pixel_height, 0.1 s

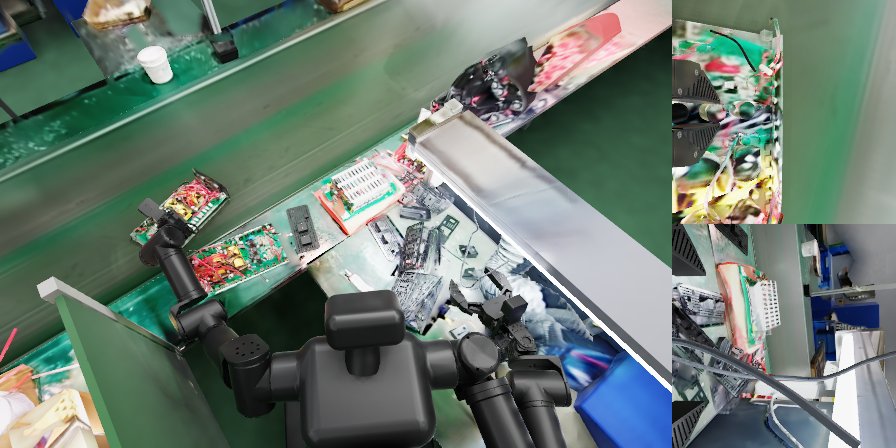R 344 1043 430, -35 26 90, 93 4 36, 108. L -649 1231 692, -50 79 35, 56 -2 83, 20. Camera 1278, -2 87 49, 100 2 0

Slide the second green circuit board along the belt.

L168229045500507500480
